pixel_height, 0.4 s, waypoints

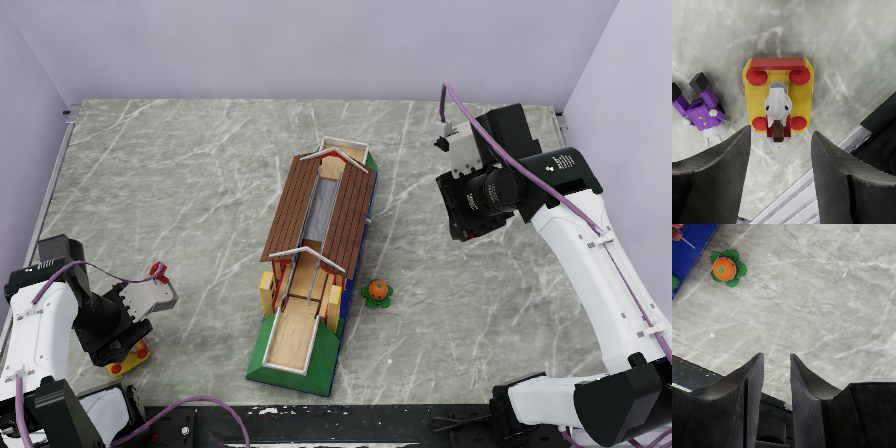R 213 732 447, -23 89 41, 89 2 45, 19. L -338 912 317, 24 96 12, 55 -3 -83, 44. Camera 974, 3 85 52, 100 -3 0

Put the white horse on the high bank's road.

R459228242500500500501 L123344048501499501501
